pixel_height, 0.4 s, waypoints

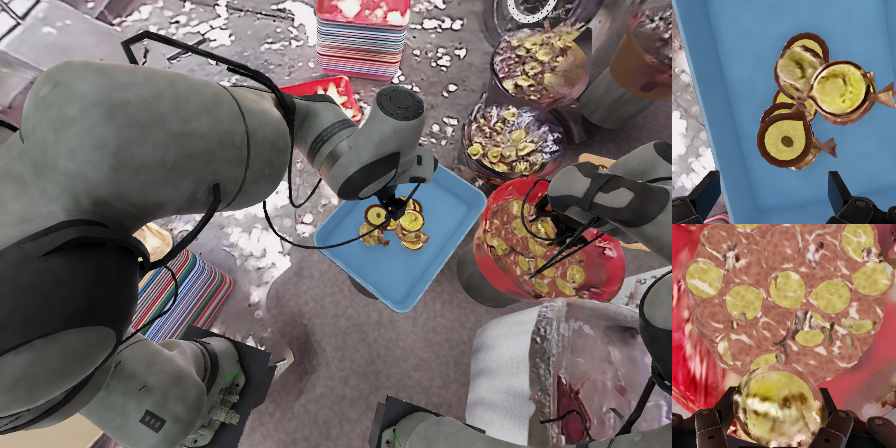R 553 793 308, -4 100 -3, 29 -1 -96, 70. L 96 684 343, 4 100 5, 62 2 -79, 88. Camera 1309, 0 92 39, 100 0 0

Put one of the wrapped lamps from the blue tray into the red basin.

R526246412500500500460 L380203619499502502500
